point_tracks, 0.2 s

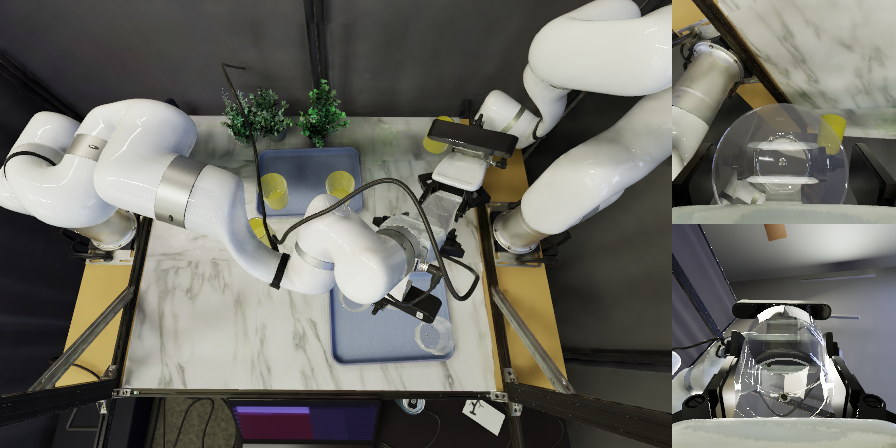R 214 -30 688, -54 68 -50, 83 36 -42, 67. L 184 6 664, 52 -20 83, -83 -35 44, 88. Camera 872, 0 -33 -94
0: (460.7, 174.4, 0.748)
1: (420.1, 202.5, 0.706)
2: (460.8, 216.7, 0.670)
10: (407.9, 241.8, 0.564)
11: (403.7, 217.7, 0.687)
12: (455.6, 236.8, 0.640)

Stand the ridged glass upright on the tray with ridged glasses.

0: (460.7, 174.3, 0.748)
1: (424.8, 204.1, 0.702)
2: (455.7, 214.9, 0.674)
10: (409.7, 240.0, 0.570)
11: (406.0, 216.6, 0.693)
12: (455.9, 234.9, 0.647)
